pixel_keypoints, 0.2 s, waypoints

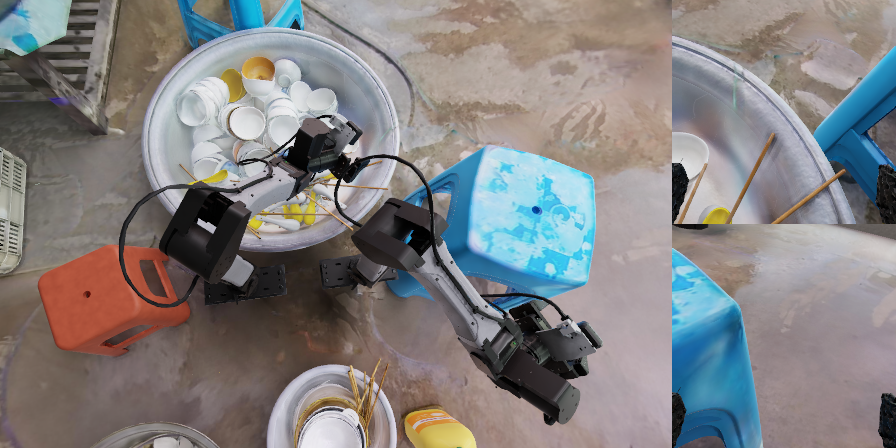R 440 199 619, 86 -28 42, 44 82 -37, 94. L 48 -191 830, 71 -31 64, 61 72 -33, 94. Camera 1129, 6 -28 -96

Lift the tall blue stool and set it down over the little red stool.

R672712612689632593731705590 L511413549560424516540371505
